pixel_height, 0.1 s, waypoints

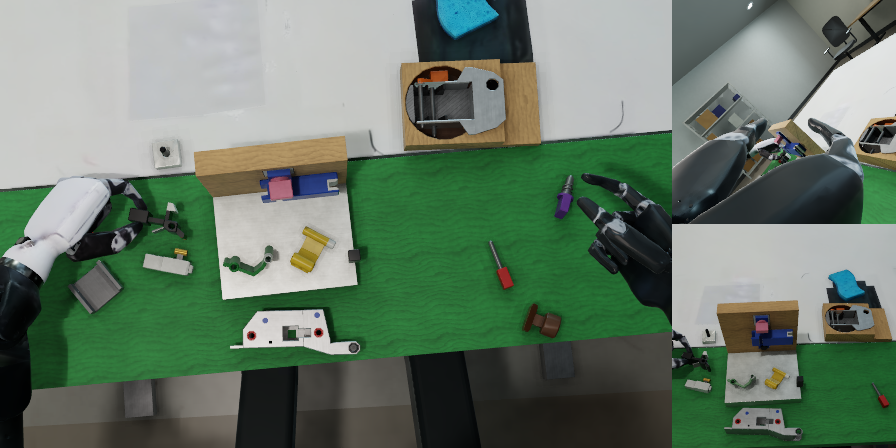R 265 981 161, -85 -12 51, 29 72 64, 39, tips 6 92 173, 8 150 188, -6 94 121, -25 98 124, -43 98 120. L -242 1176 163, 70 71 -7, 15 -5 99, 15, tips 4 119 162, 5 160 167, 14 113 108, 34 116 106, 51 119 104. Camera 1218, 0 99 13, 100 0 0

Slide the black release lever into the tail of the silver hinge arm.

R589193236499500501505t500502499i500500500l500500500 L156272055499499500485t500499500i500501500
